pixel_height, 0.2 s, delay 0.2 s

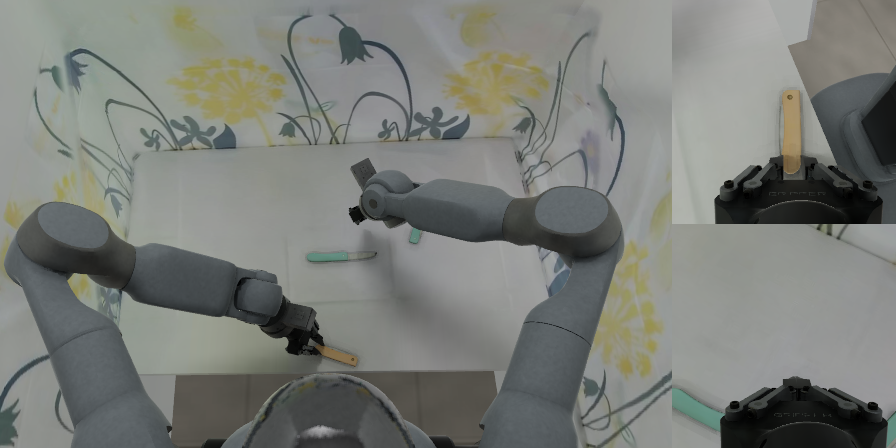R 82 1166 557, -10 94 33, 88 -7 48, 0. L -14 1219 243, 41 90 -14, -31 -1 -95, 19. Camera 1237, 2 91 41, 100 -2 0

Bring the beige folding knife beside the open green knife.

R362214071500500500500 L321349018500500500512
